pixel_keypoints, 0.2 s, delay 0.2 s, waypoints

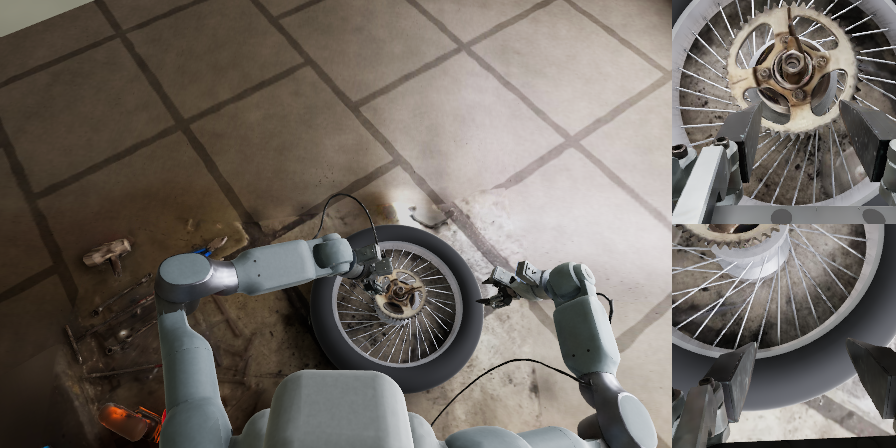R 434 203 1360, -45 21 87, 41 -81 41, 61. L 138 172 1332, 50 33 80, 15 88 -45, 50. Camera 1541, 0 -45 -89

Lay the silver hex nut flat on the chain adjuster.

done
